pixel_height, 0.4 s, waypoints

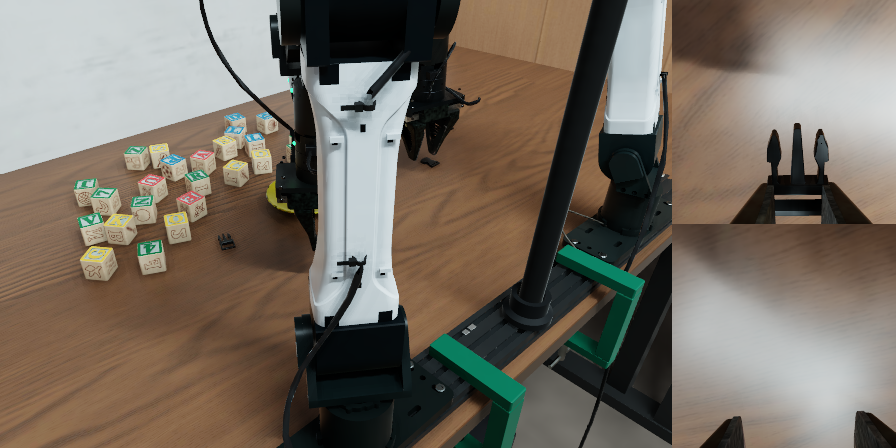R 139 394 785, 4 100 -3, 88 -3 47, 38. L -15 389 534, 0 100 -6, 100 0 7, 18. Camera 456, 0 56 83, 100 0 0

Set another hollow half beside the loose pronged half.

R430135061500470504499 L365235062506520500482
